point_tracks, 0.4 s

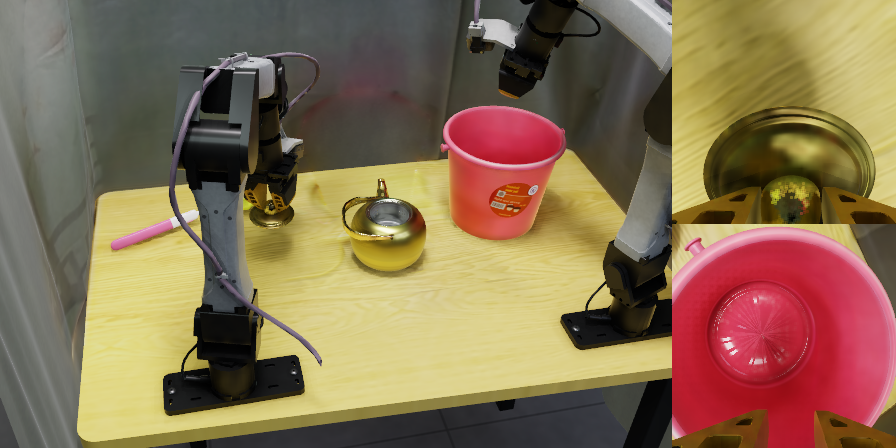R 285 -227 1229, -20 54 82, 35 -74 57, 17. L -110 -35 1265, 5 78 63, 95 17 -28, 23. Camera 852, 0 -79 -61
0: (540.7, 30.9, 1.131)
1: (507.0, 92.9, 1.218)
2: (511.9, 78.5, 1.240)
10: (263.5, 143.0, 1.190)
11: (283.0, 205.2, 1.259)
12: (259.3, 201.1, 1.271)

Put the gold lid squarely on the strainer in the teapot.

0: (540.9, 31.1, 1.131)
1: (507.0, 93.2, 1.218)
2: (511.9, 78.5, 1.240)
10: (308.0, 110.0, 1.158)
11: (329.6, 169.5, 1.237)
12: (306.5, 169.2, 1.244)
